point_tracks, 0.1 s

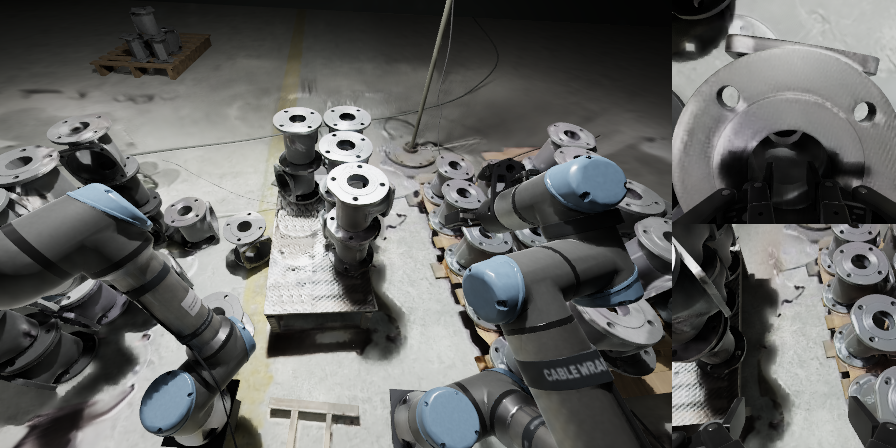R 318 5 642, -3 19 98, 100 5 2, 87. L -742 192 1012, -3 64 77, 79 49 -37, 32. Camera 1112, 3 -64 -77
0: (497.4, 215.2, 0.524)
1: (444.6, 224.9, 0.641)
2: (488.2, 227.2, 0.642)
10: (124.8, 257.0, 0.920)
11: (146.7, 277.6, 1.003)
12: (139.7, 270.1, 1.022)

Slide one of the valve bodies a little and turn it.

10: (122.1, 261.8, 0.909)
11: (146.3, 280.9, 0.995)
12: (135.7, 276.0, 1.007)
